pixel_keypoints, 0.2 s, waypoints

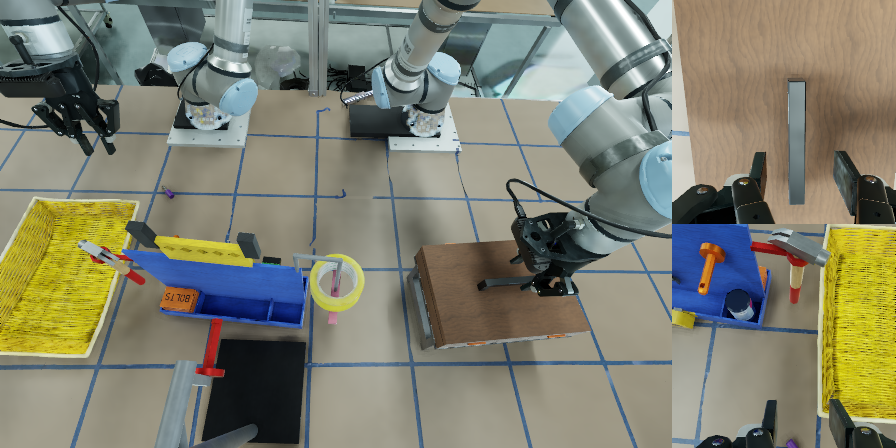R -471 -150 626, -2 76 66, -99 6 -9, 39. L 358 95 605, -6 49 87, -9 -87 48, 49. Camera 813, 5 -48 -87

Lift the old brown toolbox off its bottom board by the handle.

R232294500278387500251388501 L722541526674551523688606520
